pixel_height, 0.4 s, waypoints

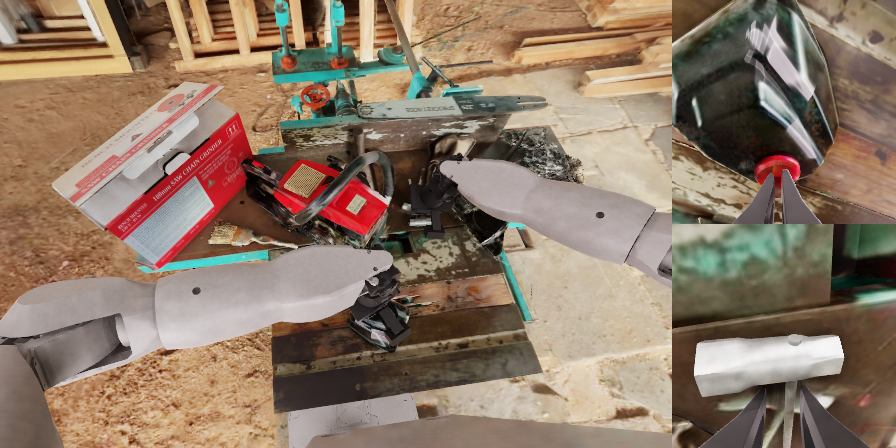R 219 776 462, -14 98 16, -99 -14 -1, 21. L 63 724 191, -1 100 0, -84 -1 -54, 5. Base. Head -8 61. Camera 788, 0 88 48, 100 0 0

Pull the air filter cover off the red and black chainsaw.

R417209012501500501501 L366305064501500500495 B500500500 E500501
